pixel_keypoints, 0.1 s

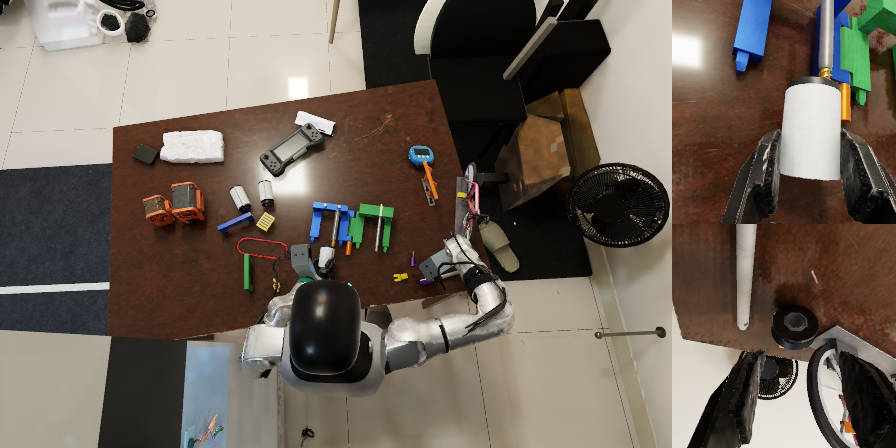R 347 81 1041, 34 14 93, -43 -86 29, 50. L -30 104 1051, 37 -50 78, 90 -1 -43, 40. Camera 1078, -1 -31 -95

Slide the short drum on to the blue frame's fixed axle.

R621538500628558501617529499 L473598500495559508488559492
